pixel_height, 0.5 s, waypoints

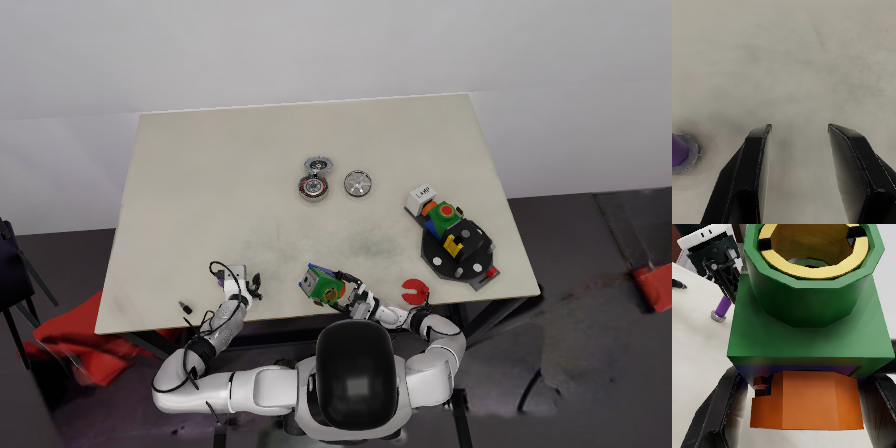R -13 952 363, -89 -27 36, 45 -55 71, 63. L -221 977 399, 10 54 83, 99 -12 -4, 32. Camera 1049, 0 87 50, 100 0 0

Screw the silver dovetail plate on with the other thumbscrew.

R330286097500500500485 L211303062504428510499
